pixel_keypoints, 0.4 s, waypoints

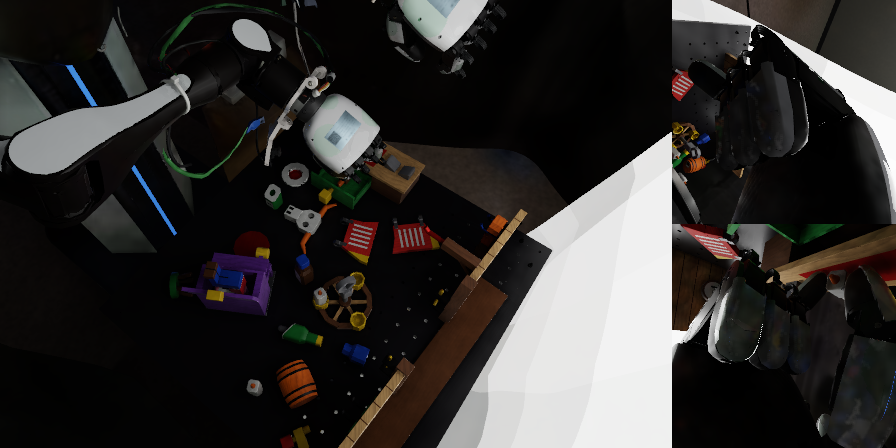R 36 -125 759, 55 -16 82, -63 -72 28, 15, tips 39 91 68, 39 51 73, 24 75 5, 40 72 -8, 55 71 -20. L 131 -227 638, -2 48 88, 81 52 -27, 22, tips 19 -95 80, 18 -47 81, 14 -73 18, 31 -74 7, 48 -74 -3. Camera 665, 0 -48 -88

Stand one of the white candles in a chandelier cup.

R478376473526381479518368474 L614140500609267499579246501t500501500i500499500
